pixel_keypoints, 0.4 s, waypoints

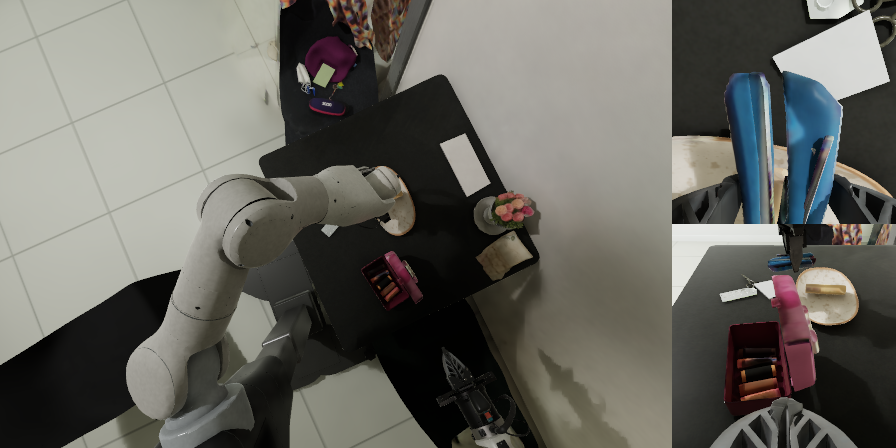R 277 330 715, -37 -75 55, 91 -42 4, 0. L 110 -63 863, 8 3 100, -59 -80 7, 42. Camera 940, 1 -7 -100

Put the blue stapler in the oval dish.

R637769500604694500611689500 L565468504557470502561477505
